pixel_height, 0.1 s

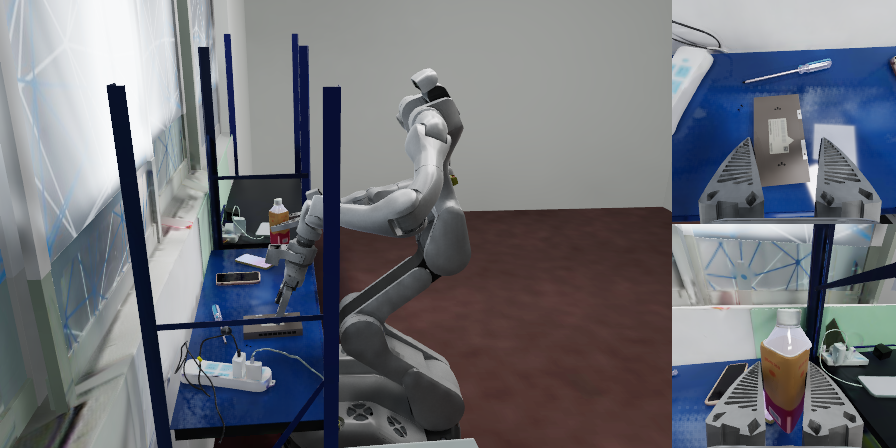R -229 780 2130, -96 28 4, 4 1 100, 79. L -179 876 1620, -36 93 -2, -7 0 100, 119. Base. Camera 931, 0 34 94, 100 0 0

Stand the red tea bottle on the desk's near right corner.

R281229130500500500461 L277311062499492502501
